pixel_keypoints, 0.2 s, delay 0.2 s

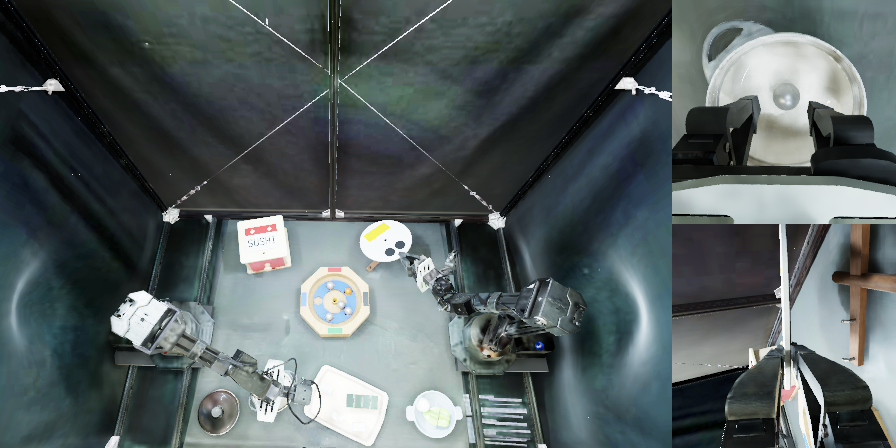R 206 98 1199, -53 -56 64, 20 64 74, 5. L -179 481 1096, 1 45 89, 12 -89 45, 39. Camera 1247, 1 -44 -90

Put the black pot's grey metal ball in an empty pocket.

R590583500564544502564548496 L432743520440733516437761520
